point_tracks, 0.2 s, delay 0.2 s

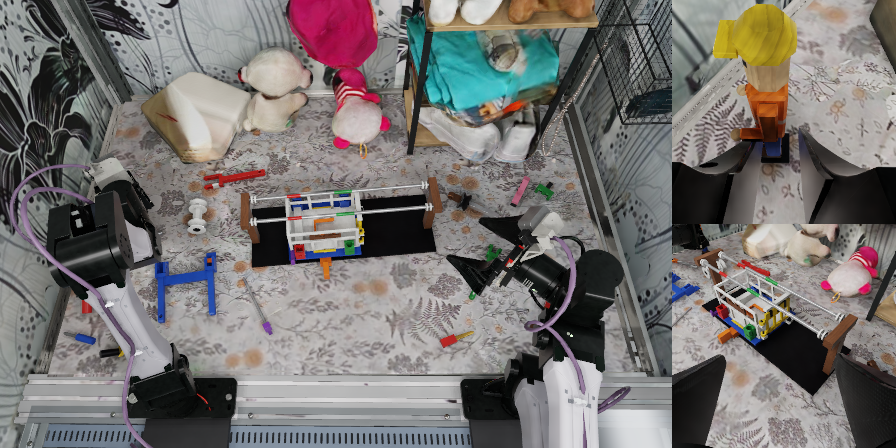R 224 26 814, -74 -57 35, 67 -65 35, 89. L -476 -72 1105, -51 -59 63, 84 -50 22, 29. Camera 963, -3 -49 -87
0: (534.4, 284.0, 0.772)
1: (451.3, 261.8, 0.795)
2: (489.3, 218.0, 0.833)
10: (139.0, 223.1, 1.030)
11: (135.3, 186.7, 1.110)
12: (114.9, 197.2, 1.099)

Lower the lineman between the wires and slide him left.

0: (534.3, 283.8, 0.772)
1: (451.1, 261.8, 0.795)
2: (489.4, 217.5, 0.832)
10: (139.4, 227.0, 1.041)
11: (130.2, 194.9, 1.120)
12: (122.0, 199.0, 1.115)
